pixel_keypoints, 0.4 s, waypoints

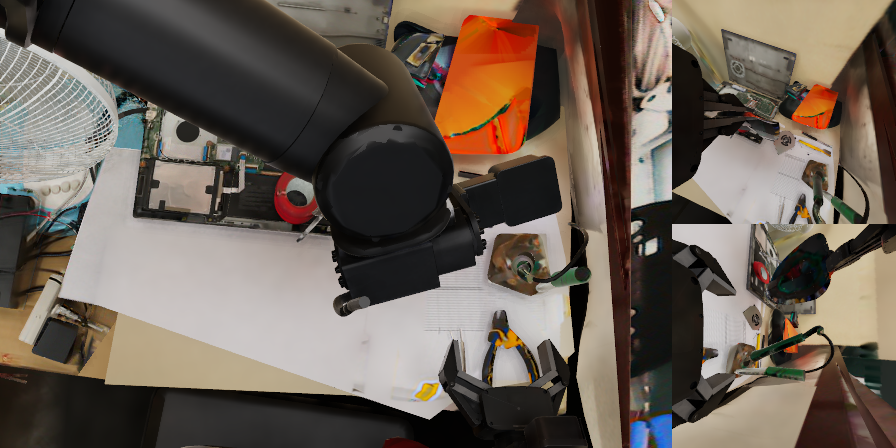R 197 133 752, -4 -86 51, 100 1 9, 107. L 43 -40 623, -3 -28 96, 27 92 27, 9. Camera 849, 9 -26 -96

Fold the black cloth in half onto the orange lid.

L538399483556383480560354483
